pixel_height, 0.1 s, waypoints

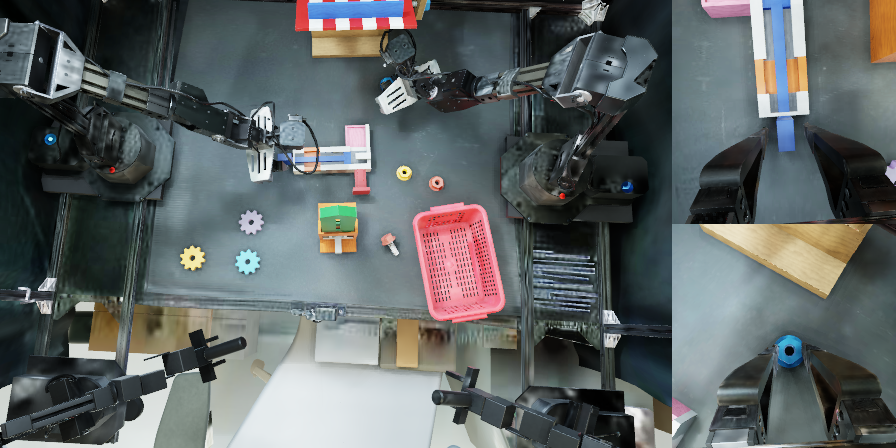R 121 1022 516, -37 75 55, 82 -1 57, 21. L -116 1007 329, 44 90 1, 3 0 -100, 35. Camera 1048, 0 98 18, 100 0 0

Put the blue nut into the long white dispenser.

R391077050500502501491 L282158037500498502496
